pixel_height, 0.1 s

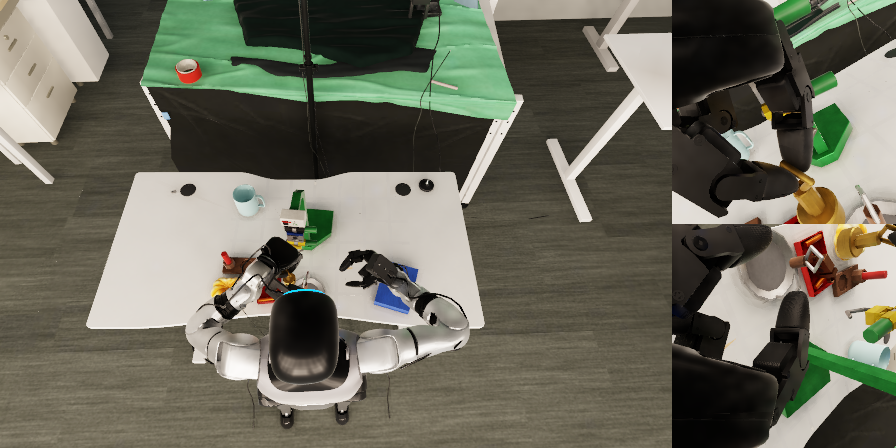R 26 976 406, -88 36 -31, -33 0 94, 35, tips 2 60 132, 0 104 127, -44 44 62. L -135 956 414, -13 98 13, -72 0 -69, 3, tips 19 -77 125, 18 -83 128, -33 -36 59. Camera 1157, 0 86 50, 100 0 0

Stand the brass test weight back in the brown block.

R347276181500500499506t500500500i500499500 L279266195502486500497
